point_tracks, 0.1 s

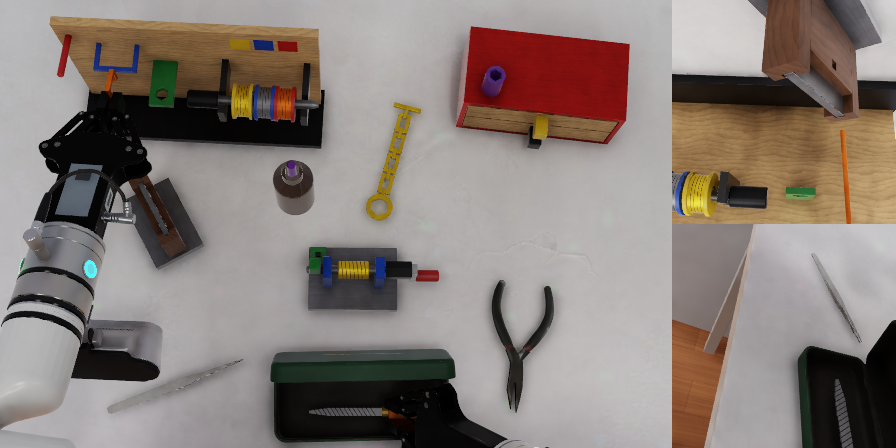R 57 171 869, -54 -16 83, -2 -98 -20, 13. L -192 -101 835, 11 -83 55, -99 -7 9, 3. Camera 916, 0 -26 -96
0: (489.2, 463.5, 0.770)
1: (399.6, 432.2, 0.872)
2: (399.4, 398.0, 0.866)
10: (76.1, 221.1, 0.768)
11: (98.8, 105.2, 0.836)
12: (125.1, 106.7, 0.834)

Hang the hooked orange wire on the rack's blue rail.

0: (487.0, 463.3, 0.771)
1: (397.5, 425.7, 0.872)
2: (397.4, 404.6, 0.868)
10: (76.8, 221.2, 0.768)
11: (99.5, 105.4, 0.836)
12: (123.7, 106.9, 0.834)
